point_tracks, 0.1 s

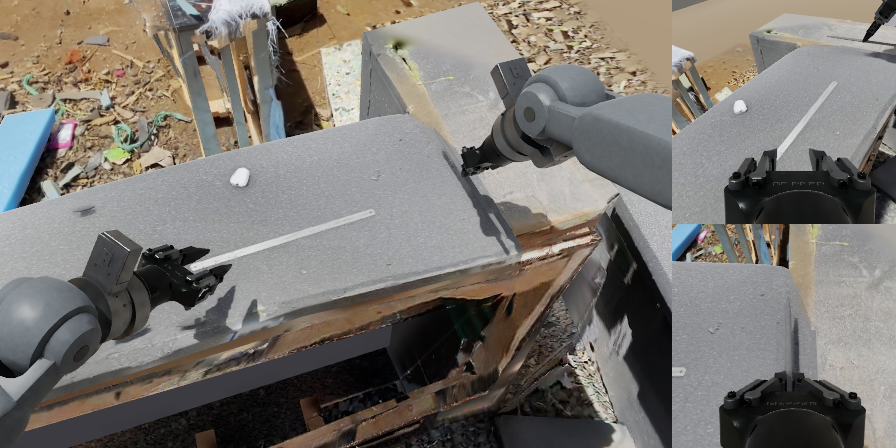R 210 -83 1022, -17 18 97, 94 -27 22, 6. L -167 49 880, 40 -19 90, 82 51 -26, 39. Camera 810, 0 -61 -79
0: (497.0, 150.4, 0.906)
1: (458.7, 174.4, 1.019)
2: (473.1, 170.3, 1.025)
10: (159.8, 282.8, 0.773)
11: (232.6, 270.7, 0.872)
12: (199.8, 248.5, 0.888)

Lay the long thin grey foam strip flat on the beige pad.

0: (511.4, 143.9, 0.915)
1: (478.1, 166.2, 1.032)
2: (489.8, 164.5, 1.034)
10: (169.2, 261.0, 0.795)
11: (240.7, 259.5, 0.893)
12: (211.8, 236.1, 0.911)
